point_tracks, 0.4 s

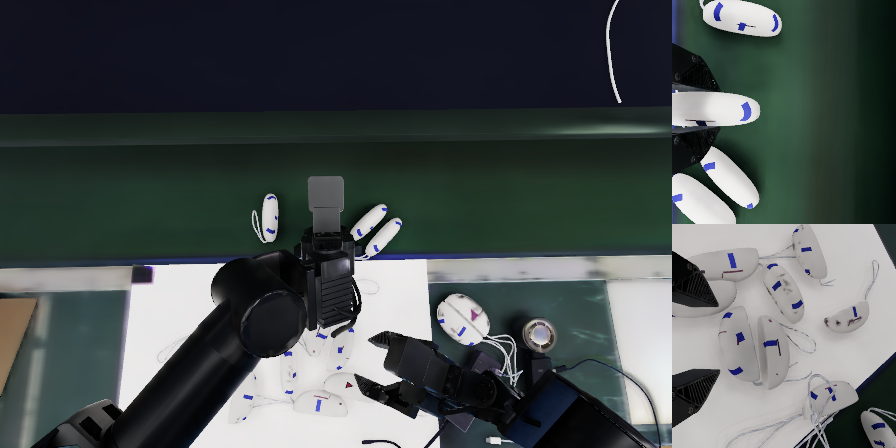R 56 236 635, -56 9 82, 41 -83 38, 57. L -16 16 694, -3 -23 97, 100 -2 3, 31. Camera 752, 2 -20 -98
0: (421.1, 378.2, 0.536)
1: (360.0, 382.7, 0.620)
2: (377.0, 339.5, 0.649)
10: (327.9, 251.7, 0.578)
11: (340.8, 232.0, 0.695)
12: (313.7, 232.7, 0.694)

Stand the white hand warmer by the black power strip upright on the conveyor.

0: (403.2, 423.3, 0.525)
1: (351.3, 417.8, 0.621)
2: (362.6, 370.4, 0.637)
10: (328.3, 251.8, 0.577)
11: (338.4, 232.0, 0.694)
12: (317.3, 232.5, 0.693)
